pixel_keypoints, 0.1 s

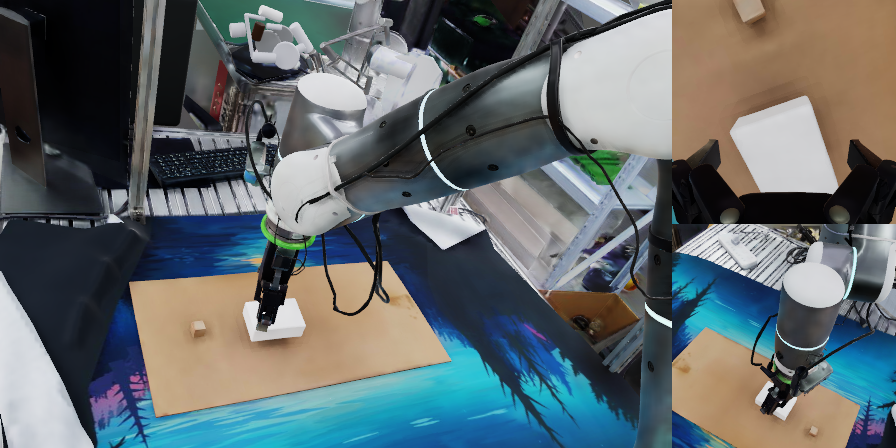R -131 155 1018, -29 76 58, -2 -62 79, 94. Camera 812, 29 -76 -58

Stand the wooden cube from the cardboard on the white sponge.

R431557494407665490425596498
